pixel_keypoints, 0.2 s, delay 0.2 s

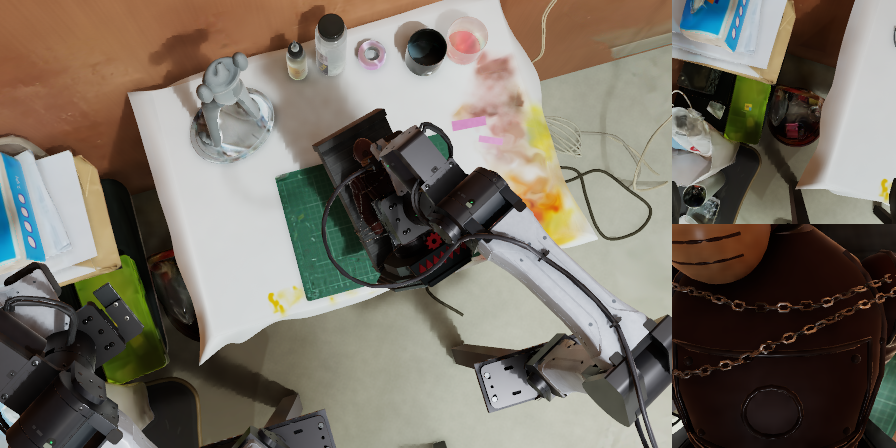R 90 -26 996, -28 0 96, 83 -51 24, 56. L -310 116 826, -26 -26 93, 83 -56 8, 98. Camera 1157, 1 -15 -99

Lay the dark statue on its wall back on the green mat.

R577461501546488510569476498 L232712500286602500198689500
